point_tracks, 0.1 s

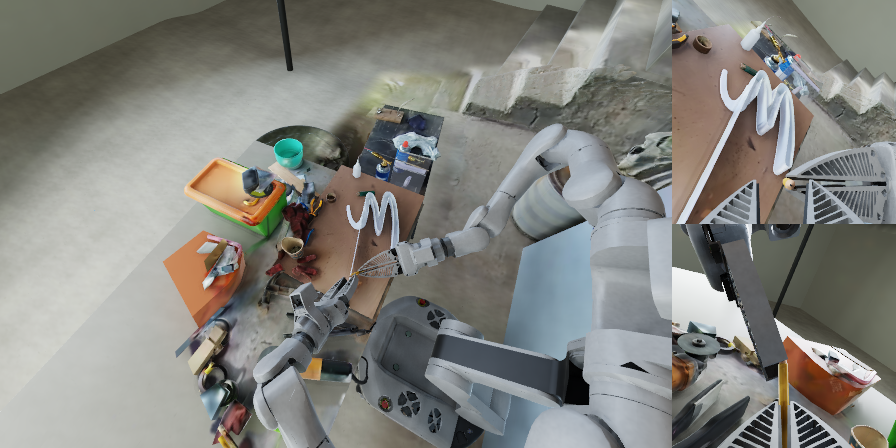R 82 143 846, -95 29 10, -28 -95 13, 5. L 37 164 811, 45 -40 80, 75 -32 -58, 33. Camera 1007, 0 -52 -85
0: (401.6, 260.1, 0.835)
1: (364.2, 275.3, 0.845)
2: (361.8, 267.3, 0.848)
10: (329.4, 306.8, 0.715)
11: (356.2, 278.7, 0.795)
12: (341.9, 282.4, 0.826)

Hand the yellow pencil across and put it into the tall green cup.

0: (401.7, 260.3, 0.834)
1: (364.1, 274.7, 0.845)
2: (362.1, 268.3, 0.847)
10: (331.3, 305.1, 0.719)
11: (358.0, 277.2, 0.799)
12: (343.4, 281.1, 0.831)
